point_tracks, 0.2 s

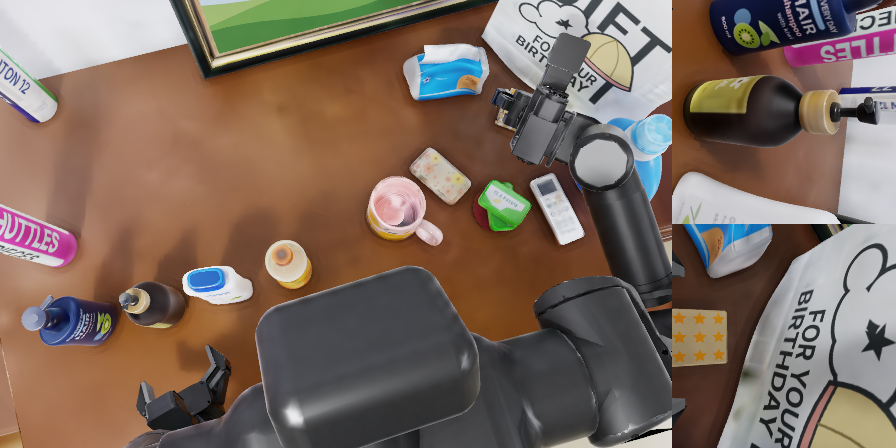R 332 -206 1003, 21 -34 92, 93 36 -7, 80. L -258 220 934, -43 -63 65, 87 -49 10, 107. Camera 1060, 0 -21 -98
0: (534.9, 117.2, 0.893)
1: (500.0, 95.3, 1.007)
2: (555.0, 115.4, 0.999)
10: (196.6, 423.7, 0.857)
11: (211.2, 340.2, 0.940)
12: (141.1, 380.3, 0.928)

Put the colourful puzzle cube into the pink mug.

0: (534.8, 116.9, 0.894)
1: (500.0, 95.1, 1.008)
2: (554.6, 114.8, 1.001)
